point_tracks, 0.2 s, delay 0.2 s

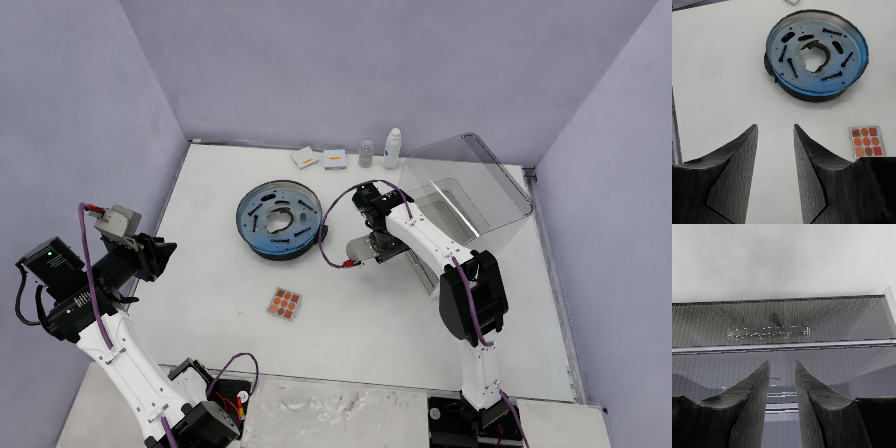R 180 56 966, 23 39 89, -37 -81 45, 20. L -342 37 741, 37 -60 71, 93 32 -21, 28. Camera 943, 1 -52 -86
0: (401.6, 227.8, 0.859)
1: (408.5, 251.7, 0.957)
2: (401.5, 239.0, 0.975)
10: (117.6, 285.6, 0.655)
11: (174.8, 246.6, 0.736)
12: (154.8, 238.7, 0.746)

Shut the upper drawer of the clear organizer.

0: (404.0, 227.8, 0.854)
1: (411.5, 252.6, 0.950)
2: (404.4, 240.1, 0.969)
10: (117.6, 285.6, 0.655)
11: (175.1, 246.7, 0.736)
12: (154.6, 238.6, 0.746)
